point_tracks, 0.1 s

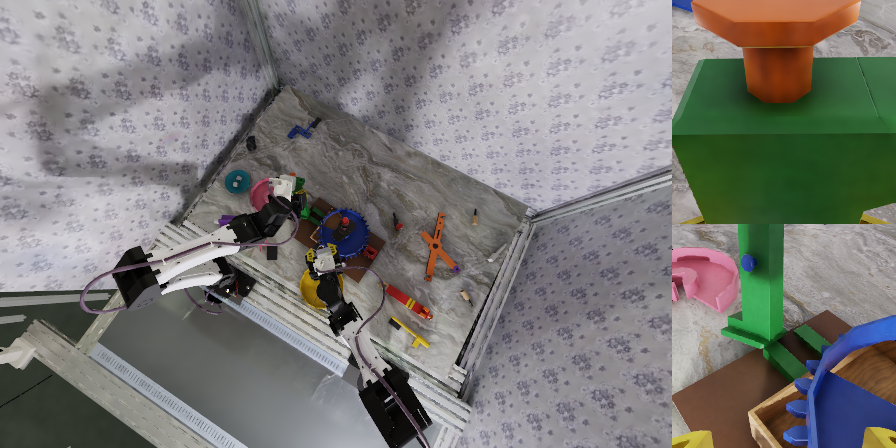R -50 82 824, -27 -81 52, 96 -28 7, 49. L -127 -106 833, 34 -64 69, 94 24 -24, 32. Camera 942, 0 -23 -97
0: (330.1, 284.1, 0.761)
1: (310.1, 252.5, 0.822)
2: (330.9, 246.4, 0.827)
10: (278.7, 214.0, 0.750)
11: (304.2, 193.0, 0.826)
12: (289.8, 189.7, 0.839)

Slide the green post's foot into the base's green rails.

0: (330.1, 284.1, 0.761)
1: (310.1, 252.6, 0.822)
2: (330.9, 246.5, 0.827)
10: (276.3, 216.4, 0.744)
11: (299.5, 189.0, 0.802)
12: (293.8, 186.6, 0.805)
